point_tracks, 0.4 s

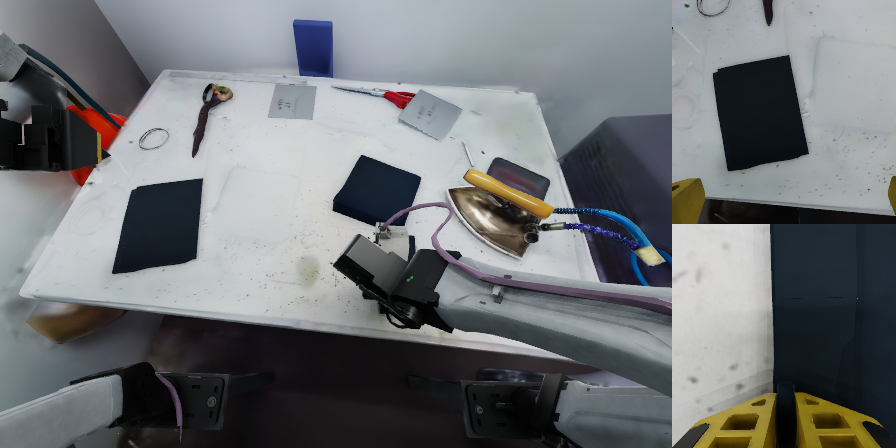R 95 104 547, 3 4 100, 100 5 -3, 8. L -340 -87 318, 1 -4 100, 100 1 -1, 94. Camera 552, -1 -46 -89
0: (393.6, 286.2, 0.427)
1: (375.9, 274.5, 0.548)
2: (389.9, 275.3, 0.547)
10: (-126.4, 113.0, 0.199)
11: (96.4, 151.0, 0.318)
12: (1.8, 150.7, 0.319)

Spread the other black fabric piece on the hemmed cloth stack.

0: (414.7, 271.0, 0.328)
1: (385.3, 262.0, 0.448)
2: (397.2, 261.6, 0.449)
10: (-126.2, 113.1, 0.199)
11: (96.9, 151.0, 0.318)
12: (1.8, 150.7, 0.319)
